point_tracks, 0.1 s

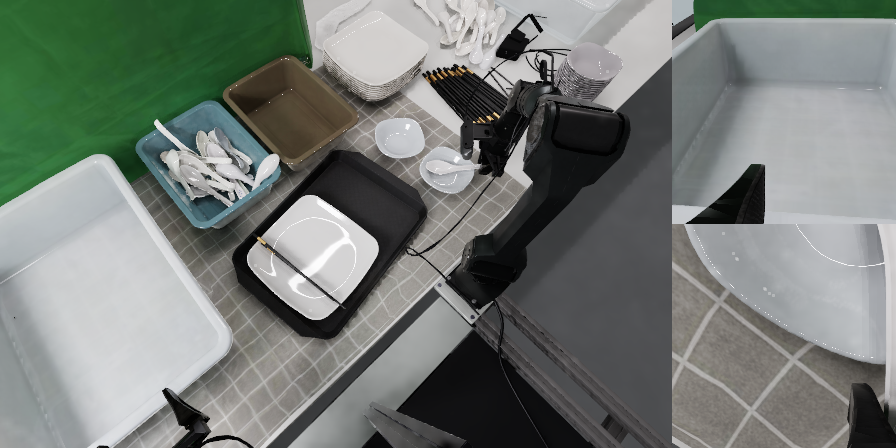R 359 -143 864, 0 42 91, 12 -90 41, 24. L -283 287 508, -68 -57 46, 73 -62 31, 98. Camera 774, 0 -41 -91
0: (504.9, 133.4, 0.755)
1: (484.1, 173.0, 0.855)
2: (483.2, 157.8, 0.873)
10: (178.4, 503.5, 0.453)
11: (174.1, 393.6, 0.526)
12: (100.0, 459.0, 0.490)

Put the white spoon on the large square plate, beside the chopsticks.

0: (505.5, 132.6, 0.752)
1: (484.3, 168.2, 0.858)
2: (483.9, 161.3, 0.866)
10: (178.3, 503.6, 0.453)
11: (174.6, 393.2, 0.526)
12: (99.3, 459.4, 0.489)
